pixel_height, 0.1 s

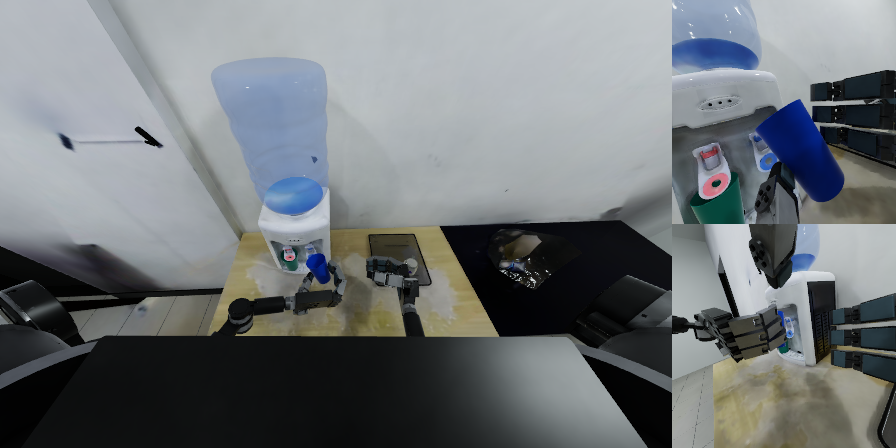R 130 628 321, -99 6 14, -13 -82 -56, 86, tips -110 -52 139, -140 -150 139, -114 -168 138, -89 -187 129. L -62 696 354, -17 -1 99, 90 -41 15, 49, tips -112 58 136, -125 132 133, -91 140 131, -63 153 126. Base. Camera 891, 1 75 66, 100 -1 0

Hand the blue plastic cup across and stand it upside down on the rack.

R370272263500500500499t501500500i500500500 L325267231489488475499t499500500i500500500r500500500 B500500500
